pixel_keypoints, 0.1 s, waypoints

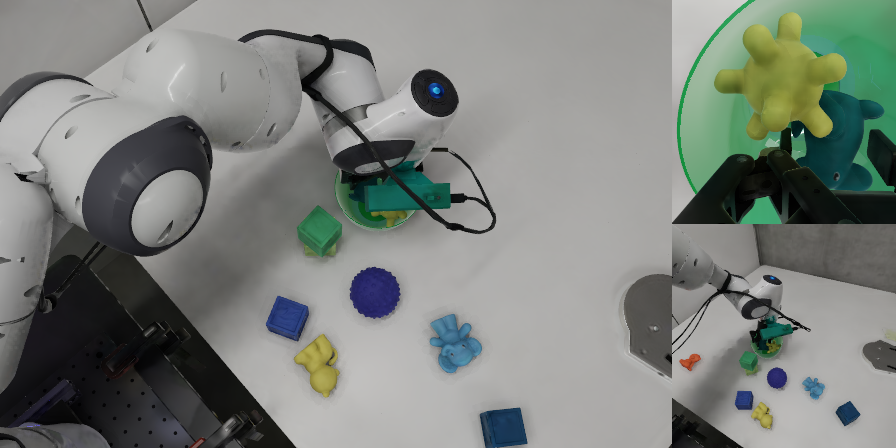R 59 -72 1133, -20 28 94, -98 4 -22, 59. Camera 1082, 0 -35 -94

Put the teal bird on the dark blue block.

R552403502556439503510440502
